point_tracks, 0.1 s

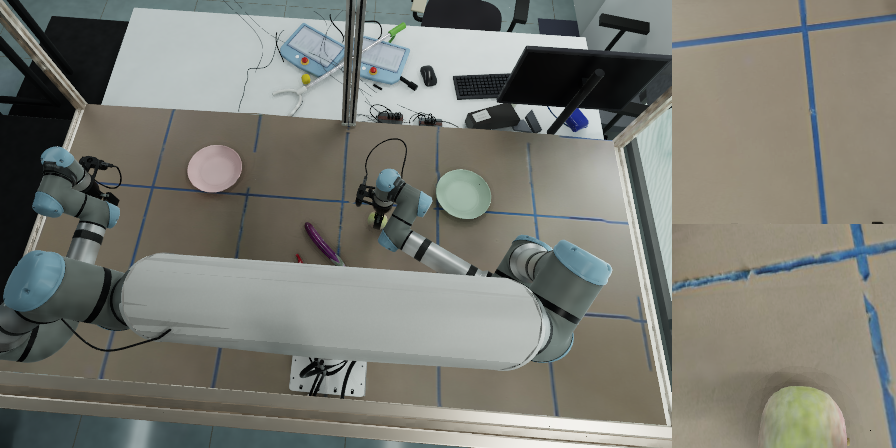R 169 -27 1708, -1 38 93, 27 -89 37, 80. L -820 -63 1536, -4 40 91, 98 18 -4, 88. Camera 1645, 1 -37 -93
0: (382.4, 204.2, 1.597)
1: (376.1, 228.5, 1.690)
2: (382.0, 206.0, 1.726)
10: (87.1, 190.0, 1.427)
11: (118.3, 208.8, 1.534)
12: (89.0, 203.3, 1.539)

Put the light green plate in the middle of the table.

0: (397.6, 200.5, 1.554)
1: (393.3, 217.0, 1.664)
2: (399.5, 203.2, 1.676)
